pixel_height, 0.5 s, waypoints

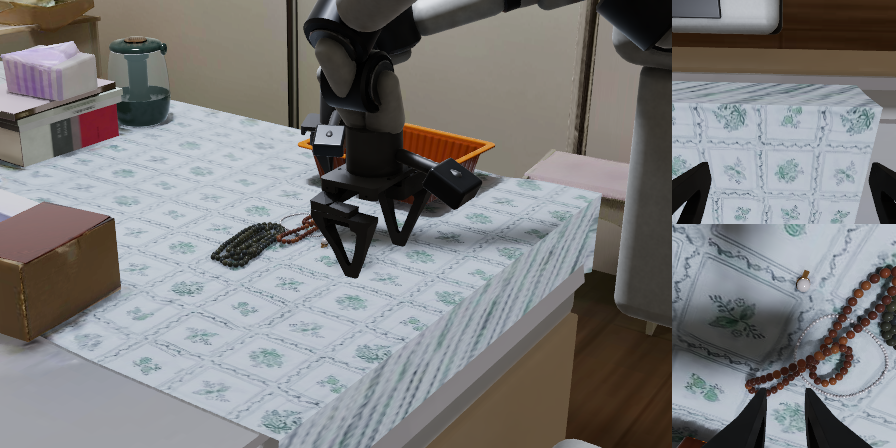R 5 530 1417, -1 100 0, -99 -1 16, 21. L 41 440 972, 3 100 0, -56 1 -83, 89. Camera 616, 0 39 92, 100 0 0

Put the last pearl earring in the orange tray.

R327200069501493499501 L376251175500500500499
